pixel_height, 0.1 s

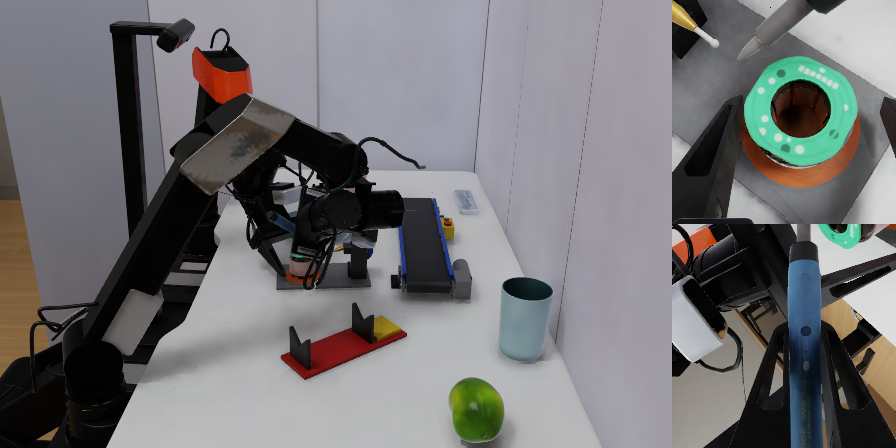R -65 460 1039, -37 51 78, -15 79 -59, 15. L -65 544 1083, 50 59 -63, -78 0 -62, 70. Camera 573, 0 40 92, 100 0 0

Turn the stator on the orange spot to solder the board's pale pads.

R297231113500500500485 L302263031499518500499
